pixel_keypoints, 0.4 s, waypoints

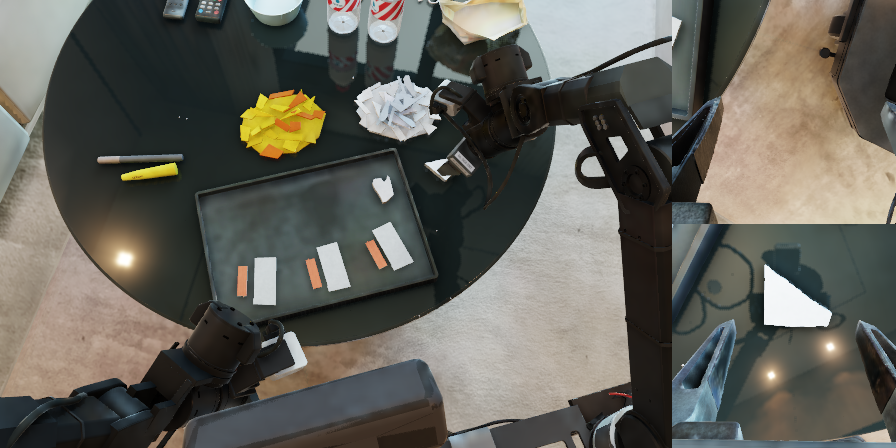R 199 -115 850, -25 11 96, 66 -70 26, 75. L -100 206 689, 31 19 93, 43 84 -31, 99. Camera 819, 0 -35 -94

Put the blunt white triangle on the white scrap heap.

R667371504608433504648374505 L375748501443802499406669502
